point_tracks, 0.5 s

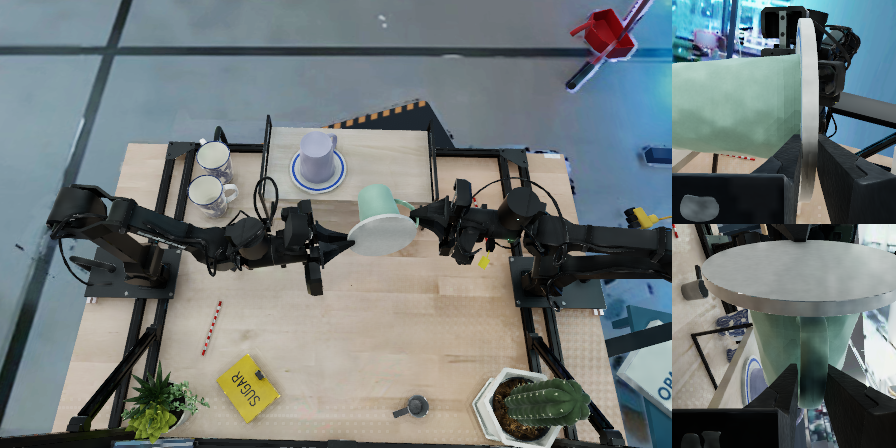R 158 -16 841, -99 -10 10, -2 -57 -82, 12. L 24 33 811, 99 -13 6, 14 81 -57, 7. Camera 1026, 0 -40 -92
0: (477.3, 221.7, 0.829)
1: (414.4, 220.4, 0.854)
2: (416.5, 210.8, 0.827)
10: (286.1, 249.5, 0.804)
11: (349.7, 247.1, 0.803)
12: (347.4, 235.1, 0.819)

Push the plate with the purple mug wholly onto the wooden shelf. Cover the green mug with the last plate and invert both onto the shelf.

0: (477.6, 222.4, 0.826)
1: (418.0, 211.5, 0.817)
2: (421.0, 214.8, 0.798)
10: (286.3, 250.2, 0.804)
11: (349.1, 245.5, 0.816)
12: (348.0, 235.9, 0.809)
